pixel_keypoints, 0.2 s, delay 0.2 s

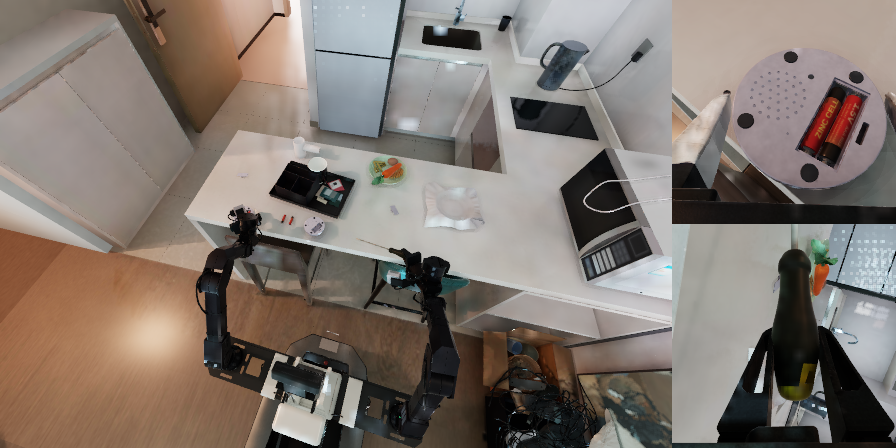R 251 111 976, -26 -51 82, -19 -81 -56, 28. L -411 -37 1181, -42 -53 74, 90 -38 24, 101. Camera 1023, 0 -53 -85

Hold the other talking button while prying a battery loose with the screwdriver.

R584577500568548492567542508 L413510500417482496399492504
